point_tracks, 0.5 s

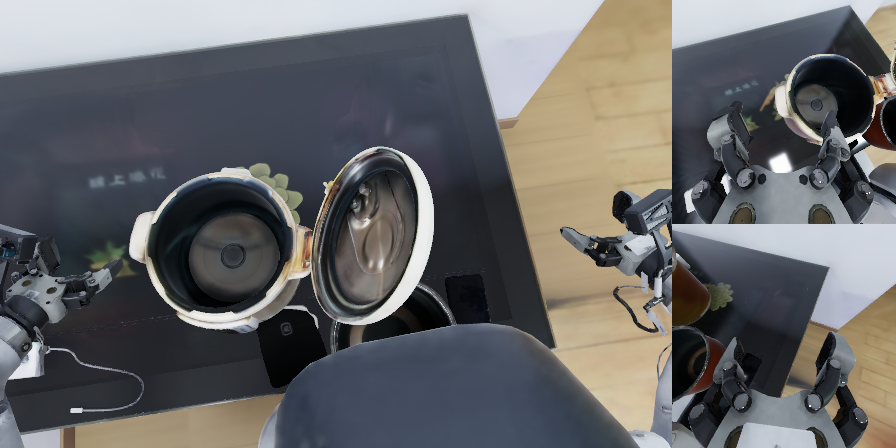R 408 -18 751, -47 -63 62, 86 -48 17, 104. L -375 46 703, 27 -61 75, 96 22 -17, 98. Camera 1027, 0 -27 -96
0: (655.2, 263.3, 0.676)
1: (558.6, 231.6, 0.741)
2: (617.5, 194.9, 0.761)
10: (27.1, 313.7, 0.614)
11: (122.4, 263.4, 0.693)
12: (54.9, 245.2, 0.713)

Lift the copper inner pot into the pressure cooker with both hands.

0: (640.4, 261.7, 0.679)
1: (547.6, 231.6, 0.749)
2: (600.4, 198.5, 0.768)
10: (43.5, 296.8, 0.621)
11: (133.4, 248.6, 0.700)
12: (74.8, 233.7, 0.722)
